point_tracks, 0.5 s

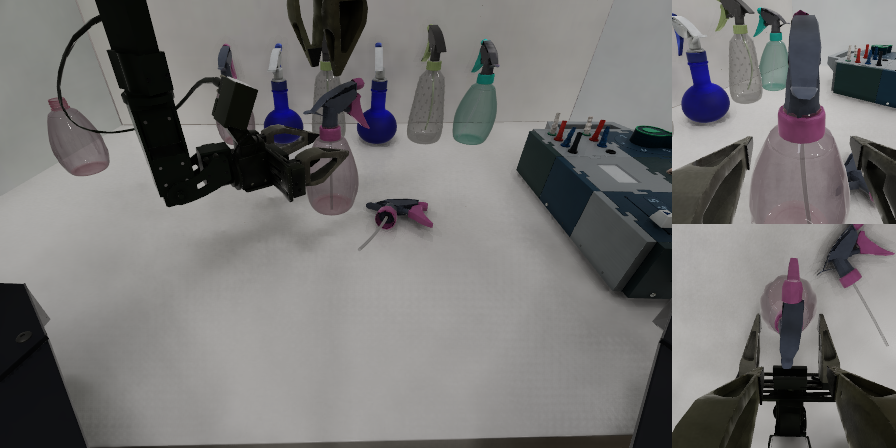R -14 -203 419, 1 81 59, 57 48 -67, 44. L -12 -109 495, 83 -30 47, 56 48 -68, 68. Camera 310, -1 -80 -60
0: (320.5, -69.0, 0.349)
1: (310.7, 55.2, 0.441)
2: (339.4, 63.2, 0.398)
10: (249.1, 167.6, 0.439)
11: (344.9, 159.8, 0.465)
12: (312.1, 139.4, 0.524)

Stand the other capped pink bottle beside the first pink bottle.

0: (320.5, -68.9, 0.349)
1: (310.6, 55.2, 0.441)
2: (339.7, 63.2, 0.397)
10: (252.5, 166.4, 0.442)
11: (346.6, 158.2, 0.469)
12: (315.3, 139.0, 0.526)
